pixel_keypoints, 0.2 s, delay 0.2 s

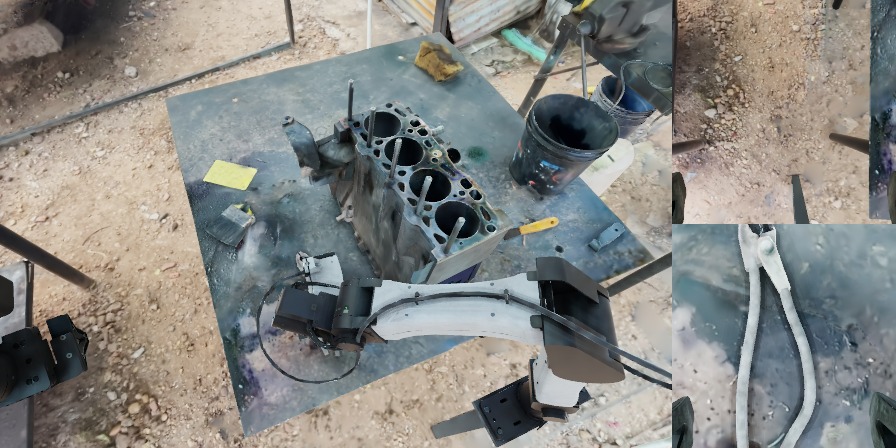R -16 152 720, -14 2 99, 95 -26 14, 89. L -362 160 451, -21 10 97, 91 -34 23, 98. Camera 773, 0 -54 -84

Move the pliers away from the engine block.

R493623517459614514509593514
